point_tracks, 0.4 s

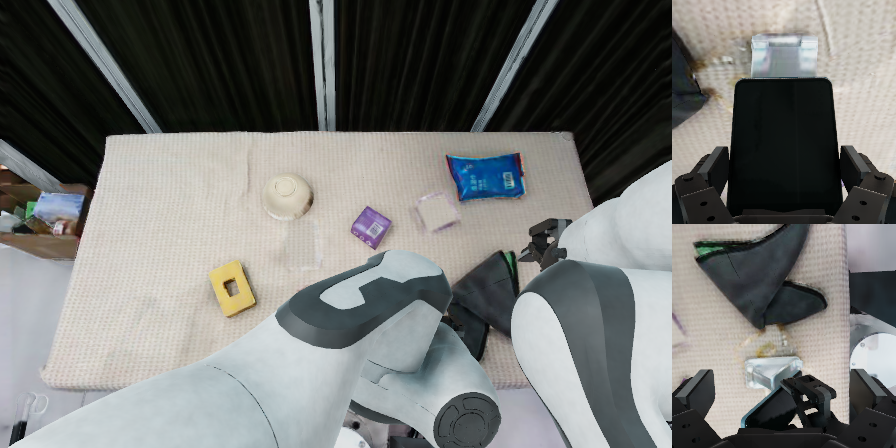R 260 91 536, 0 36 93, -6 93 -36, 85. L 132 159 710, 2 -11 99, -100 -2 1, 70. Camera 860, -1 -39 -92
0: (581.5, 269.0, 0.424)
1: (525.9, 254.1, 0.555)
2: (534.6, 331.8, 0.518)
10: (424.0, 340.1, 0.590)
11: (384.8, 312.9, 0.710)
12: (435.9, 314.0, 0.709)

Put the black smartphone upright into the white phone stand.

10: (421.7, 338.6, 0.603)
11: (394.5, 312.2, 0.723)
12: (422.5, 312.9, 0.722)
